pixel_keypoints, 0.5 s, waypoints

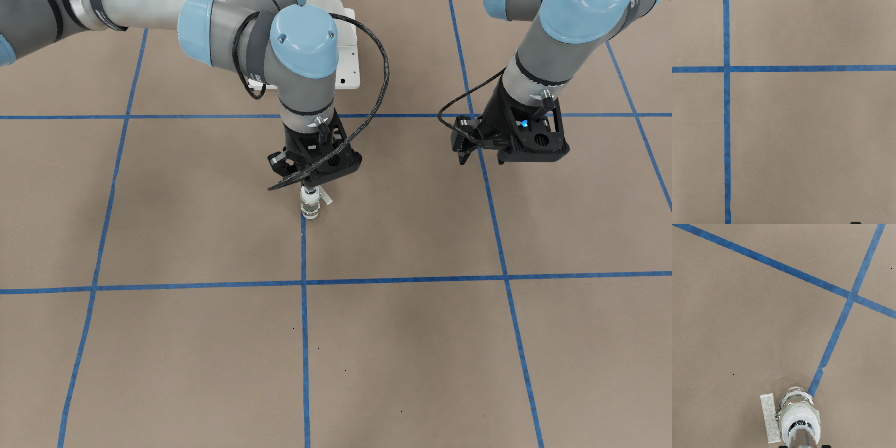R -47 -86 765, -5 41 91, -91 36 -21, 26. L 246 -111 729, -5 41 91, -100 1 -6, 65. Camera 812, 5 -41 -91

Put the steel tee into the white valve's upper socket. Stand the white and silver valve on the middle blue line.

R473376518479431512469437519 L674334500621402500668402500
